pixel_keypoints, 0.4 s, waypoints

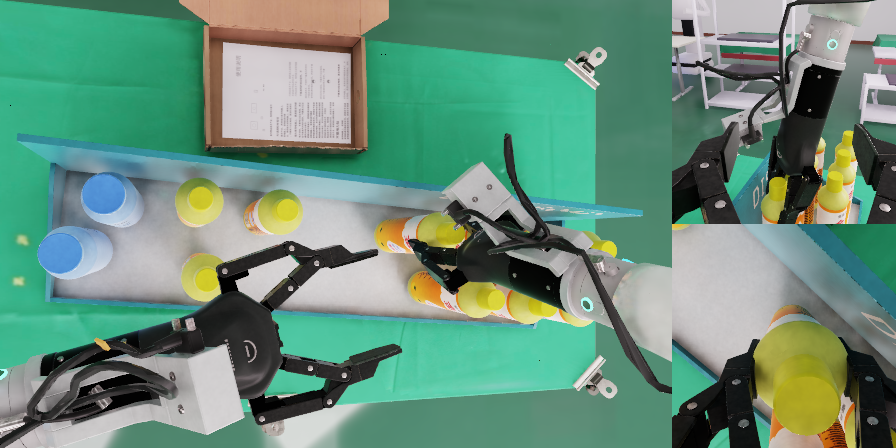R 121 11 740, -41 -17 90, 75 -62 23, 48. L 36 63 466, 94 -24 26, 24 97 4, 75. Camera 889, 26 -3 -96

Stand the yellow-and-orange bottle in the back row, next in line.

R649543521575532521604495515 L400682498559704501530527499
